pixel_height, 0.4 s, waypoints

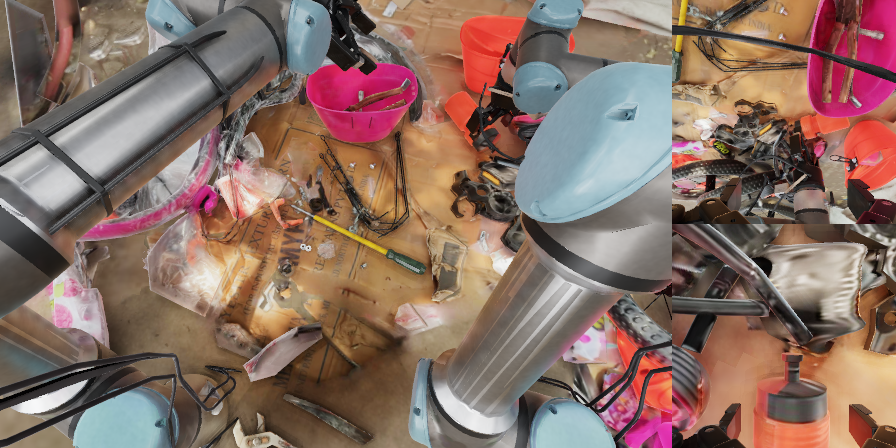R 347 704 540, 0 100 0, -90 0 -44, 87. L 46 425 497, 71 71 -2, 3 0 100, 87. Camera 764, -3 92 39, 100 3 0

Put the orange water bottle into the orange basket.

R485139031500500500501 L372050339500500500501
